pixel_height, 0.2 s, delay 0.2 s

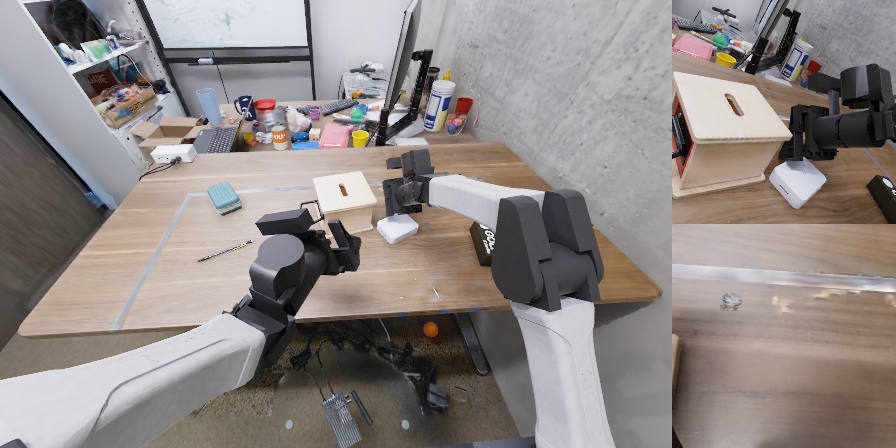R 181 524 543, -10 72 69, 99 -1 15, 50. L 10 395 318, 41 12 90, 84 -45 -32, 72. Camera 542, -1 73 69, 100 1 0

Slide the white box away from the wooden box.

R407232027481488496501 L390291128485477444501
